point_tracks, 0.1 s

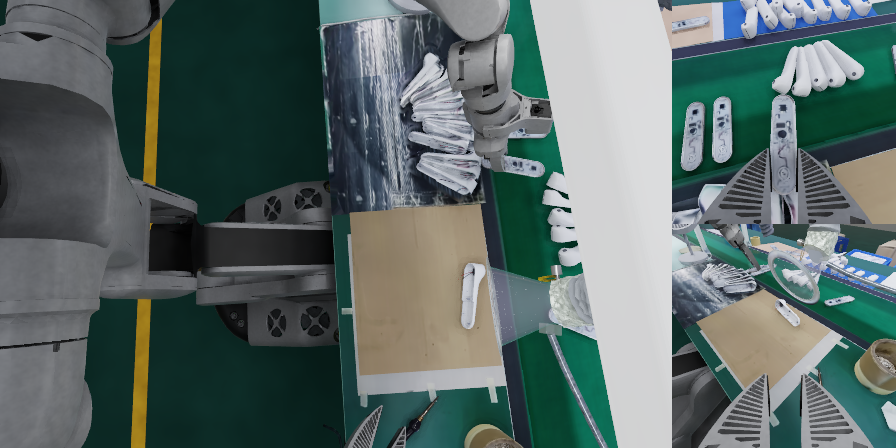R 89 348 639, 46 -38 80, 76 64 -13, 42. L 366 -142 817, 46 27 85, -19 96 -20, 33. Base. Camera 845, 0 -20 -98
0: (359.3, 491.6, 0.542)
1: (373.9, 412.2, 0.643)
2: (401.7, 437.8, 0.635)
10: (496.3, 134.1, 0.716)
11: (500.1, 171.0, 0.812)
12: (502.4, 148.8, 0.823)
base: (0.000, 0.000, 0.000)

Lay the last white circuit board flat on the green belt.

0: (359.3, 491.7, 0.542)
1: (373.8, 412.3, 0.643)
2: (401.7, 438.0, 0.634)
10: (503.2, 125.9, 0.723)
11: (506.8, 161.1, 0.821)
12: (507.2, 140.5, 0.831)
